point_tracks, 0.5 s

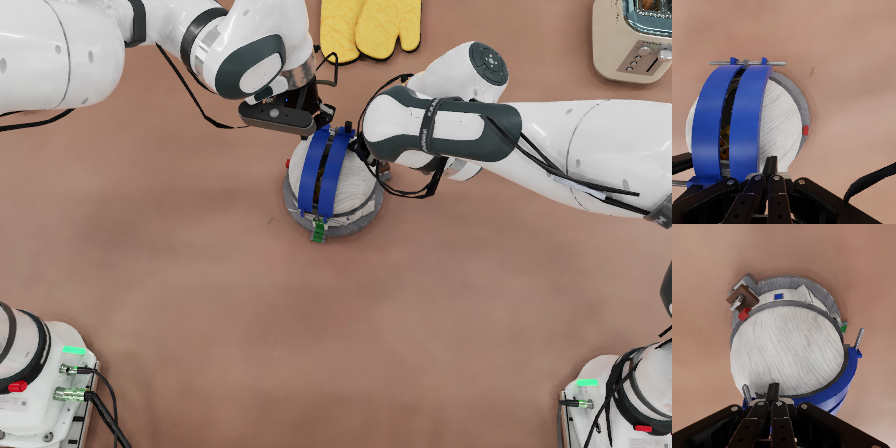R 36 -143 1043, -47 21 86, -27 89 -37, 1. L -58 -169 1048, 8 42 90, -96 -21 19, 1. Camera 1090, 0 -38 -92
0: (391.5, 123.2, 0.941)
1: (356.8, 142.0, 1.047)
2: (353.7, 151.6, 1.039)
10: (295.4, 91.5, 0.940)
11: (299.5, 131.6, 1.050)
12: (310.4, 133.7, 1.046)

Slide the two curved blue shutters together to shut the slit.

0: (392.6, 124.5, 0.942)
1: (357.9, 143.2, 1.048)
2: (354.9, 152.9, 1.040)
10: (297.9, 96.4, 0.943)
11: (302.2, 135.2, 1.053)
12: (313.0, 137.4, 1.049)
